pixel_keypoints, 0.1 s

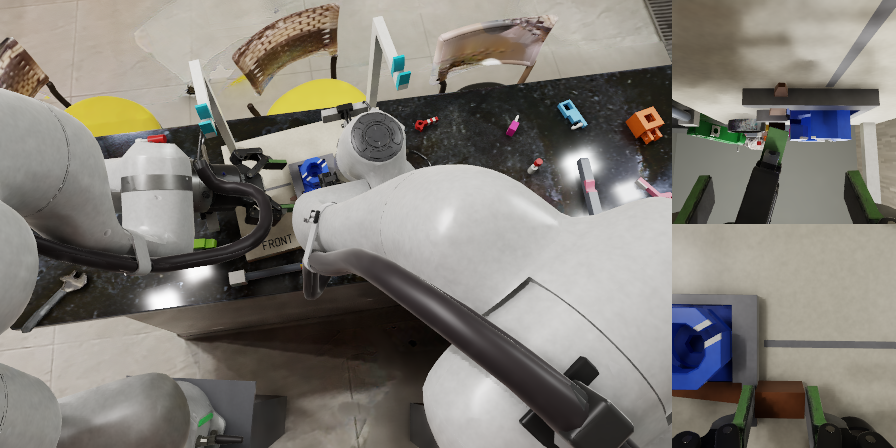R 31 -88 942, -7 7 100, 96 -26 8, 35. L -85 -72 901, 83 -4 56, -28 -89 35, 85. Camera 917, -1 -32 -95

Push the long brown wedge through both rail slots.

R522418500499441499532428501 L396443500449407501463482499
